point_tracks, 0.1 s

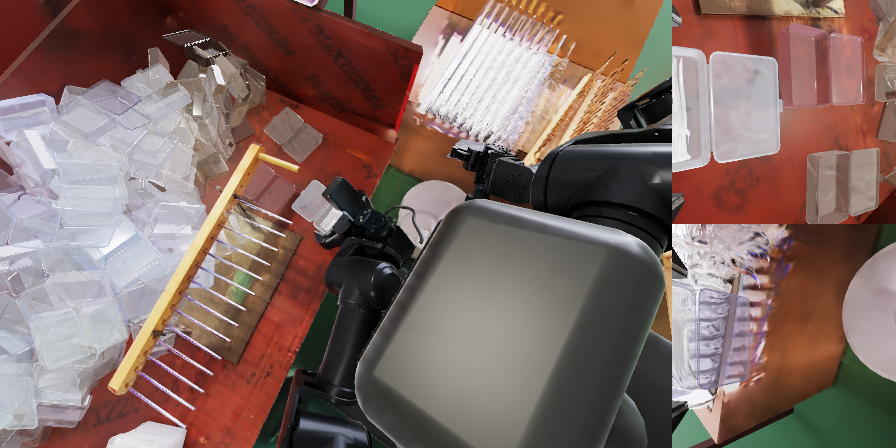R 379 -201 1010, 5 -40 91, -99 -16 -2, 86. L -10 -21 815, -52 -23 82, 63 -75 20, 105. Camera 798, 0 -27 -96
0: (485.1, 162.9, 0.900)
1: (489.5, 155.5, 1.010)
2: (452.5, 149.2, 1.009)
10: (362.8, 227.2, 0.716)
11: (349.1, 194.7, 0.827)
12: (313.8, 235.7, 0.802)

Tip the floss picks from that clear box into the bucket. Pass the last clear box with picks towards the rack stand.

0: (484.4, 173.1, 0.919)
1: (490.2, 153.1, 1.012)
2: (457.4, 149.6, 1.013)
10: (362.8, 227.1, 0.716)
11: (349.3, 194.4, 0.828)
12: (313.7, 235.8, 0.802)
